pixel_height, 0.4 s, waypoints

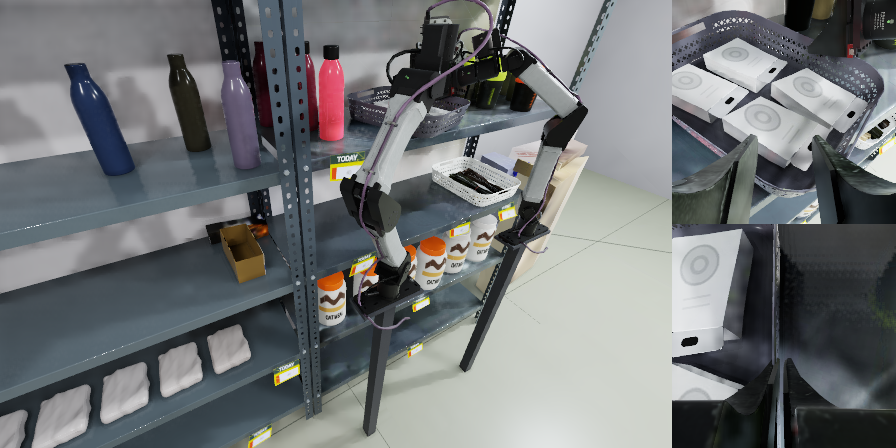R 335 263 1114, -72 39 58, 68 24 69, 4. L 231 171 862, 16 2 99, 98 -8 -15, 39. Camera 699, 0 58 82, 100 0 0

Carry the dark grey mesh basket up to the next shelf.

R436096436500526499496 L425093508496496512501
